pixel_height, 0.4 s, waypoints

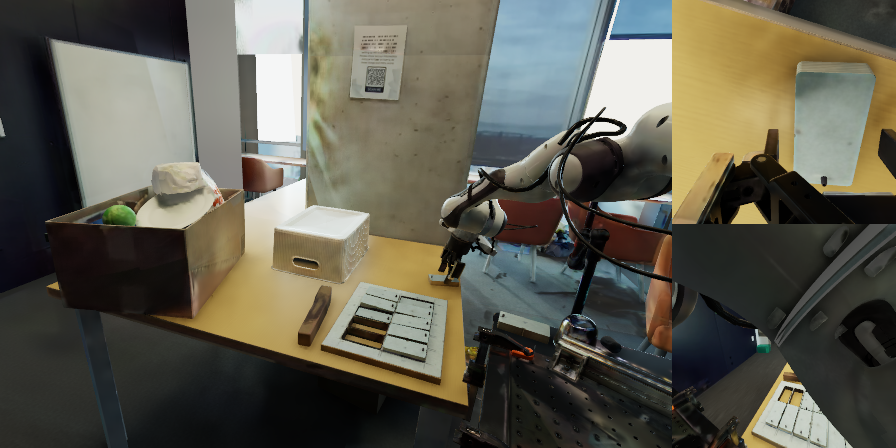R 413 533 1047, -20 97 10, -4 10 -99, 75. Camera 559, 2 32 95, 100 -5 0

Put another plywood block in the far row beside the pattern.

R444277023500501499501
